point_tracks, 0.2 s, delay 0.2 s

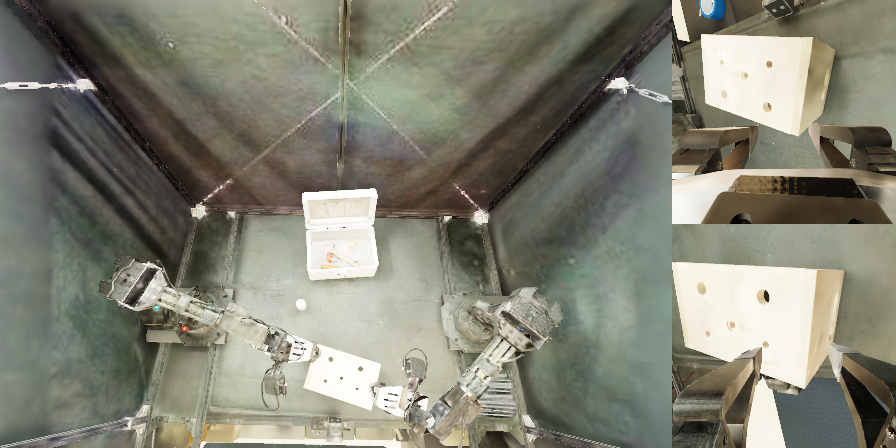R 124 459 849, -41 10 91, 87 36 35, 54. L -75 373 877, 47 51 72, -86 9 50, 51. Camera 1137, 1 -44 -90
0: (407.0, 407.0, 0.740)
1: (369.5, 385.5, 0.836)
2: (390.8, 389.9, 0.862)
10: (285.7, 343.3, 0.791)
11: (300.3, 351.3, 0.895)
12: (320.4, 354.3, 0.860)

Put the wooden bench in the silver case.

0: (407.8, 408.0, 0.735)
1: (369.2, 386.9, 0.829)
2: (390.8, 390.8, 0.857)
10: (283.3, 350.8, 0.788)
11: (298.7, 357.8, 0.892)
12: (318.4, 363.0, 0.853)
